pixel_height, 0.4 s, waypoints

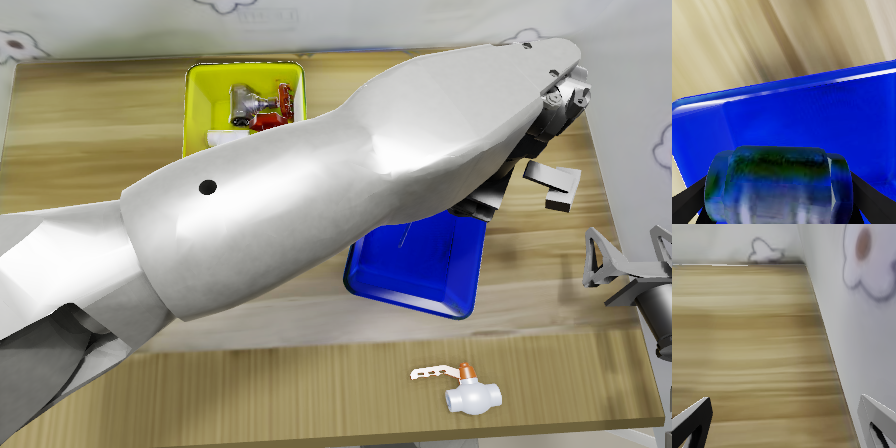R 427 498 115, -2 39 92, 100 -1 3, 89. L 200 484 176, 10 99 -4, -42 1 -91, 69. Camera 605, 5 97 25, 100 -5 0

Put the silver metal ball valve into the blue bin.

L458186124501500500459
